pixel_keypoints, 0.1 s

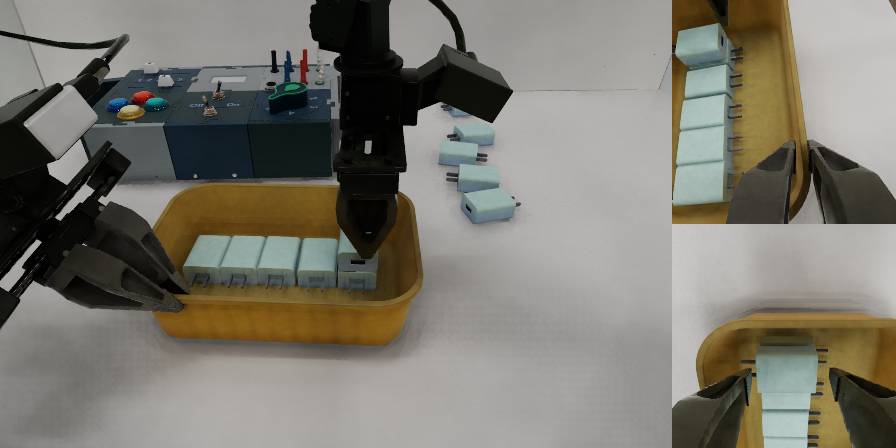R 26 -2 409, 3 80 60, -7 60 -80, 55. L -126 56 348, 73 57 38, -17 69 -70, 7. Camera 310, -2 -80 -60

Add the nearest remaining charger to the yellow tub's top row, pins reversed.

R551220466541404473546469479 L179474500330627507341595494
